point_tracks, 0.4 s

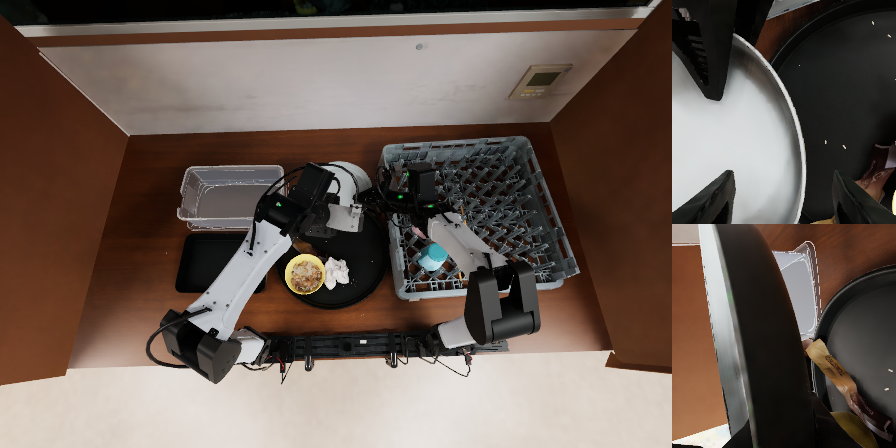R 62 -68 797, -87 -12 49, 39 46 80, 17. L -4 -21 728, 38 0 92, -9 100 3, 50. Camera 895, -1 -36 -93
0: (400.1, 203.0, 0.739)
1: (355.9, 196.0, 0.783)
2: (360.2, 203.0, 0.812)
10: (312.7, 214.1, 0.617)
11: (333.2, 229.5, 0.729)
12: (335.6, 202.2, 0.727)

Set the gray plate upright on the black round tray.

0: (400.0, 202.8, 0.739)
1: (356.9, 197.4, 0.789)
2: (359.2, 201.2, 0.805)
10: (316.5, 216.9, 0.637)
11: (335.0, 232.4, 0.749)
12: (337.5, 205.4, 0.748)
